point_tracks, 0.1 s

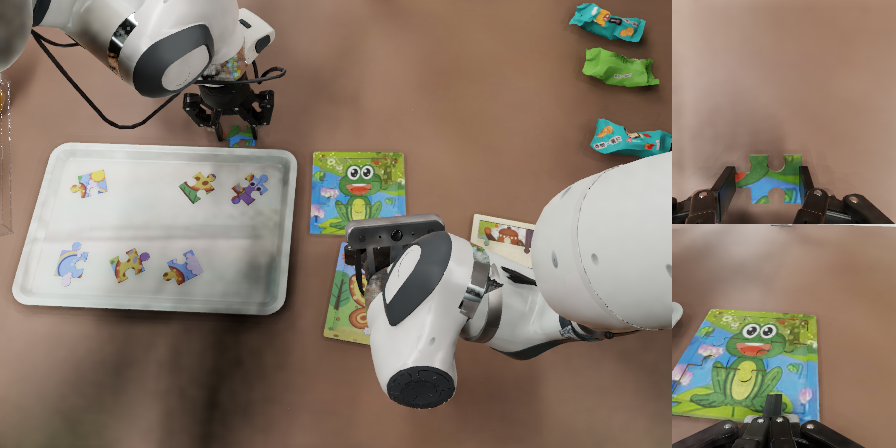R 71 9 924, -4 -44 90, 100 -7 2, 0. L -164 -153 1012, 2 43 90, 100 -4 0, 54. Camera 861, -1 -42 -91
0: (392.7, 269.9, 0.816)
1: (376.0, 230.1, 0.924)
2: (389.1, 229.2, 0.924)
10: (224.5, 87.0, 0.904)
11: (259.7, 131.4, 1.013)
12: (215.5, 133.3, 1.012)

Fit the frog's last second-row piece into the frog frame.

0: (391.9, 274.9, 0.829)
1: (375.9, 237.2, 0.938)
2: (388.8, 236.3, 0.938)
10: (229.3, 82.7, 0.884)
11: (252.5, 129.1, 0.992)
12: (231.7, 129.9, 0.992)
